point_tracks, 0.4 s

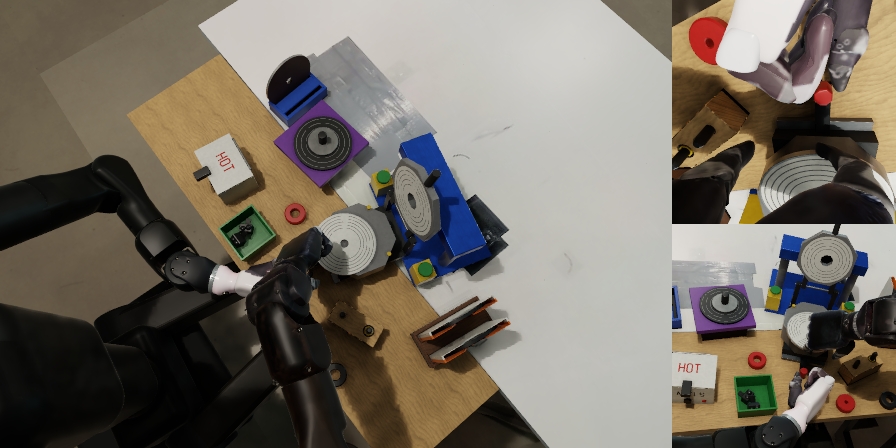R -41 84 836, 23 37 90, -27 -86 43, 43, tips -19 78 183, -19 136 191, -27 87 128, -44 92 126, -64 97 121. L -65 86 901, 73 -54 42, 66 72 -21, 30, tips -2 102 164, -4 155 169, 13 111 115, 30 104 112, 46 110 111. Camera 917, -1 -27 -96
0: (293.0, 248.4, 0.728)
1: (317.7, 285.5, 0.823)
2: (309.3, 254.5, 0.849)
3: (-0.019, 0.078, 0.183)
4: (-0.019, 0.136, 0.191)
5: (-0.027, 0.087, 0.128)
6: (-0.044, 0.092, 0.126)
7: (-0.064, 0.097, 0.121)
10: (254.2, 305.2, 0.851)
11: (311.2, 276.9, 0.895)
12: (294.9, 258.3, 0.906)
13: (-0.002, 0.102, 0.164)
14: (-0.004, 0.155, 0.169)
15: (0.013, 0.111, 0.115)
16: (0.030, 0.104, 0.112)
17: (0.046, 0.110, 0.111)

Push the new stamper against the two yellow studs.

0: (293.1, 248.7, 0.730)
1: (318.0, 287.5, 0.823)
2: (308.7, 253.2, 0.853)
10: (256.9, 302.3, 0.852)
11: (314.5, 275.3, 0.897)
12: (296.6, 254.9, 0.908)
